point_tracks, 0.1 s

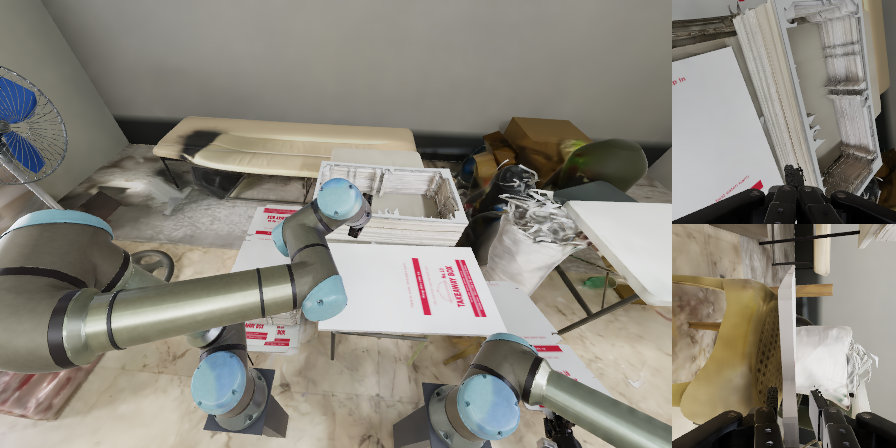R 770 648 912, 27 -46 84, 9 -86 -50, 28. L 86 -16 755, 27 9 96, 35 -94 -1, 0. Camera 912, 2 -69 -72
0: (566.3, 443.7, 0.811)
1: (546.2, 407.2, 0.925)
2: (553.2, 400.4, 0.900)
10: (357.2, 213.3, 0.640)
11: (366.0, 215.4, 0.755)
12: (363.7, 221.7, 0.756)

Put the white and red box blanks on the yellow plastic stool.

0: (563.2, 445.4, 0.818)
1: (542.9, 409.7, 0.933)
2: (549.5, 402.6, 0.910)
10: (357.1, 213.3, 0.641)
11: (366.0, 215.4, 0.755)
12: (363.7, 221.7, 0.756)
